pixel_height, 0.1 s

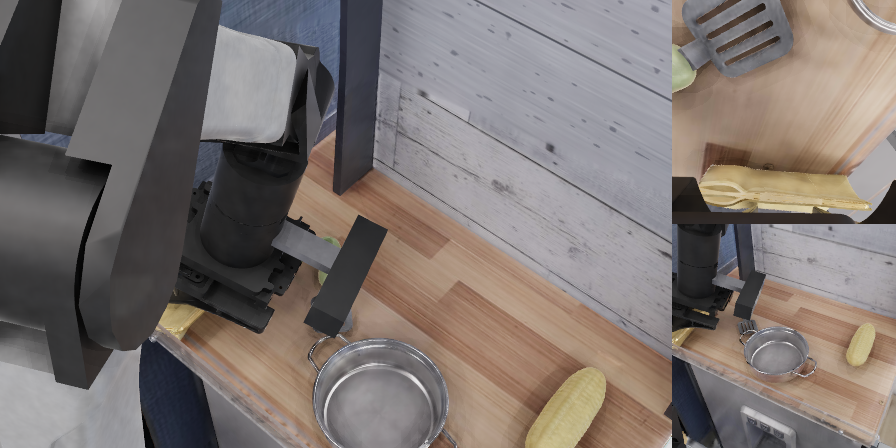R -136 590 420, -27 96 6, -37 -4 -93, 46. Camera 613, 0 78 62, 100 0 0

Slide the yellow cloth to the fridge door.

R194251058492470464501
